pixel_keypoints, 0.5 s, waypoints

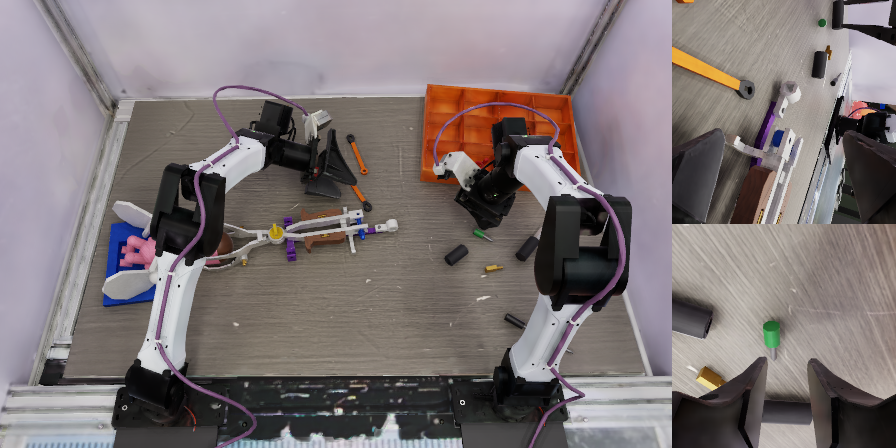R 309 -14 1043, -20 34 92, 49 -78 39, 32. L 16 -84 1073, 93 21 30, 35 -24 -91, 89. Camera 962, -2 -49 -87

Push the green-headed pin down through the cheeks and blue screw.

R647439509636508496647476499 L454421500518428497498454503
